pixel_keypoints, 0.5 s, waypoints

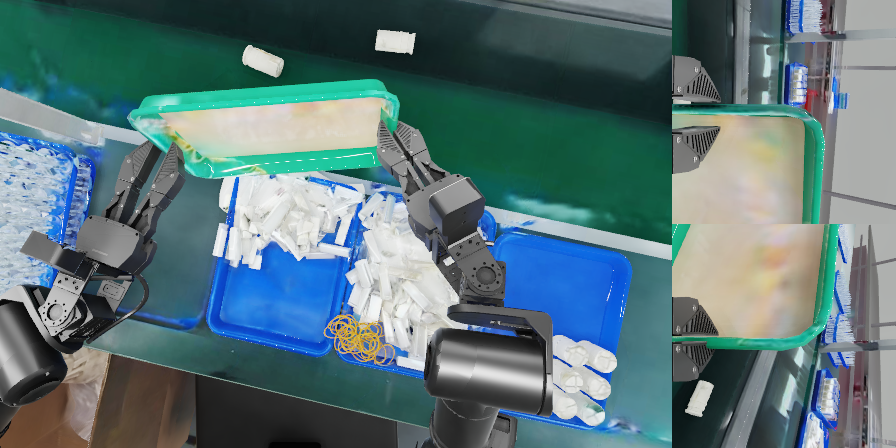R 74 -131 635, -40 -79 47, 89 -45 2, 4. L -242 -103 636, 34 -91 25, 94 31 -14, 23. Camera 871, -7 -1 -100

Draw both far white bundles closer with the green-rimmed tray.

R589411386555306407569295395 L252557491310450508279434507
